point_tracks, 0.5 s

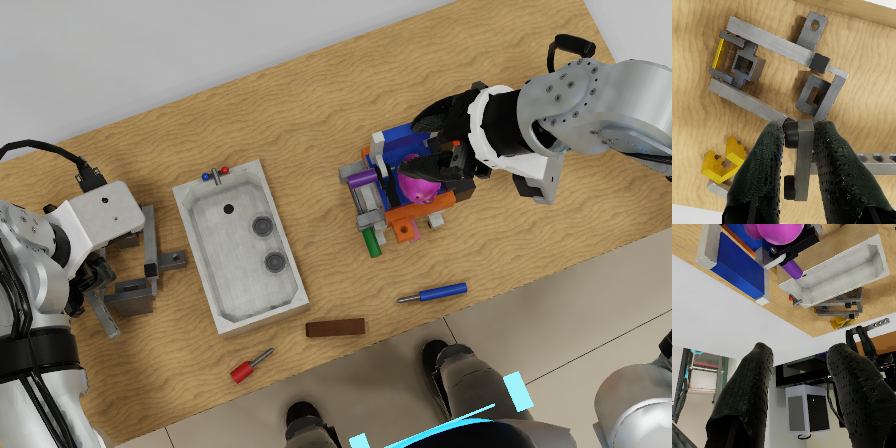R 71 -66 722, -58 8 81, -28 91 -30, 33. L -240 44 836, 13 16 98, 53 83 -20, 16. Camera 951, 0 -26 -97
0: (524.0, 122.5, 0.625)
1: (425.3, 120.8, 0.730)
2: (409.8, 174.7, 0.714)
10: (38.9, 253.0, 0.719)
11: (104.7, 282.7, 0.833)
12: (87.8, 252.7, 0.840)

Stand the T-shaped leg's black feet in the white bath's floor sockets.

0: (516.7, 155.2, 0.619)
1: (402.4, 121.8, 0.707)
2: (385.3, 178.7, 0.699)
10: (42.2, 232.4, 0.687)
11: (129.7, 241.2, 0.799)
12: (117.7, 225.8, 0.803)
